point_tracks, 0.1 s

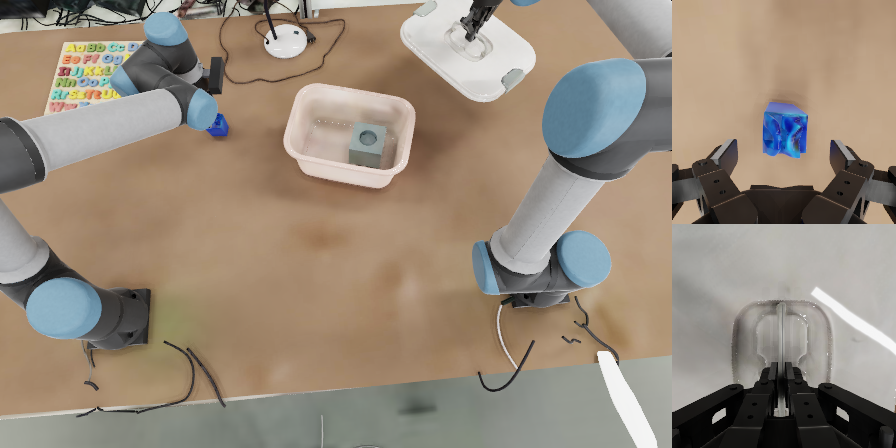R 345 -483 992, 1 33 94, 75 -62 21, 5. L -351 -310 1083, 2 33 94, 2 94 -33, 78. Camera 1024, -1 -33 -94
0: (489.4, -9.5, 0.879)
1: (468.9, 35.5, 0.990)
2: (475.7, 30.3, 0.995)
10: (193.1, 82.6, 0.969)
11: (207.2, 127.0, 1.067)
12: (210.3, 96.8, 1.099)

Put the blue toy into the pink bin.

0: (489.5, -9.5, 0.879)
1: (469.7, 35.0, 0.990)
2: (475.1, 30.9, 0.994)
10: (195.5, 86.9, 0.986)
11: (208.8, 130.5, 1.082)
12: (212.1, 100.6, 1.115)
